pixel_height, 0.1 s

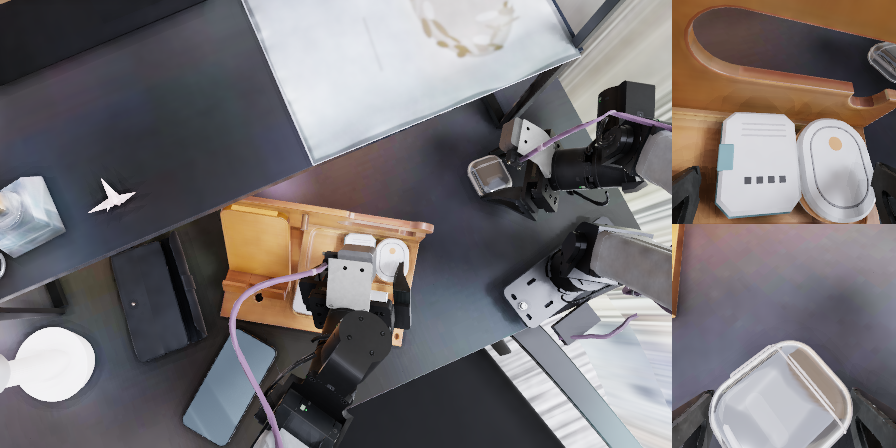R 238 741 203, -75 66 10, 27 17 95, 69. L 39 688 60, 26 58 78, 96 -24 -14, 89. Camera 787, 0 99 17, 100 0 0

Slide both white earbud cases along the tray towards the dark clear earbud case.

R484188072454520510473 L348285103498500502500
